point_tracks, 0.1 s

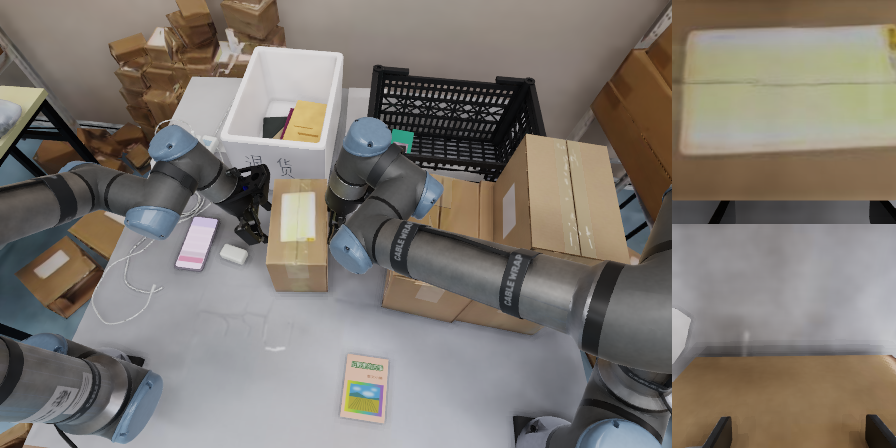R -14 7 884, -23 50 83, 1 86 -52, 87. L -156 3 886, 43 46 77, 1 85 -52, 88. Camera 902, 0 -52 -86
0: (342.3, 198.7, 0.784)
1: (330.2, 208.2, 0.912)
2: (330.1, 247.0, 0.856)
10: (238.6, 199.4, 0.793)
11: (268.6, 245.3, 0.858)
12: (272.2, 206.6, 0.914)

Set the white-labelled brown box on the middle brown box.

0: (341.6, 193.7, 0.766)
1: (328.7, 204.0, 0.893)
2: (328.6, 243.4, 0.838)
10: (239.6, 194.5, 0.776)
11: (270.5, 241.5, 0.841)
12: (274.2, 202.3, 0.896)
